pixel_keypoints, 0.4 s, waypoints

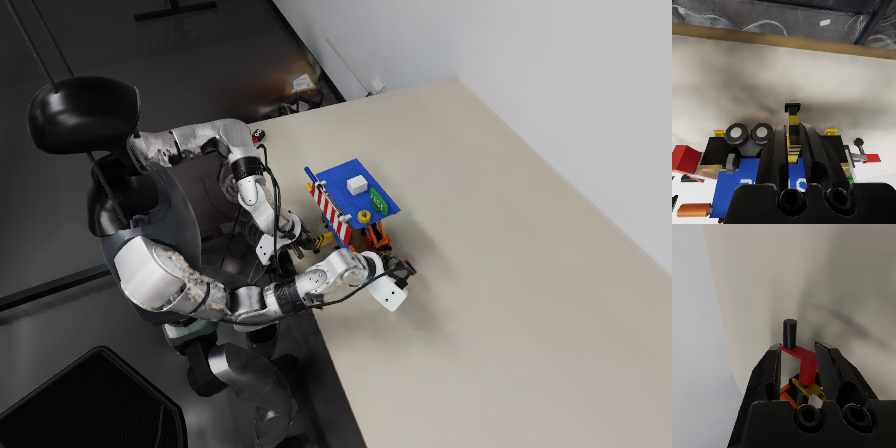R 132 96 857, 69 13 71, -54 75 39, 26. L -61 47 942, 44 35 83, -49 -68 55, 9. Camera 792, 0 -64 -77

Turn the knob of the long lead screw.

R525564500569554499555580502 L436508493464531491468540496
